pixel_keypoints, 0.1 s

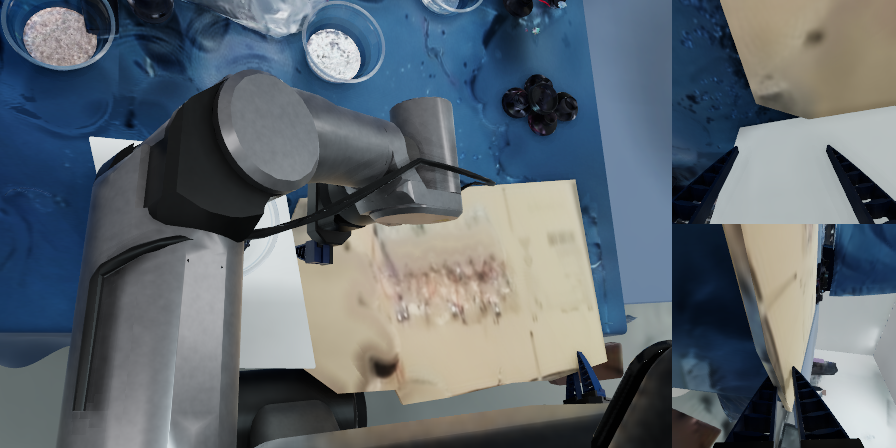R 432 245 980, 6 -84 53, 35 -48 -80, 15. L -60 -17 789, -52 15 84, 0 98 -18, 101. Camera 834, 31 -17 -94

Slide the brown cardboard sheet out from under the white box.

R757809501741707496748702509 L502459500458545500460422500
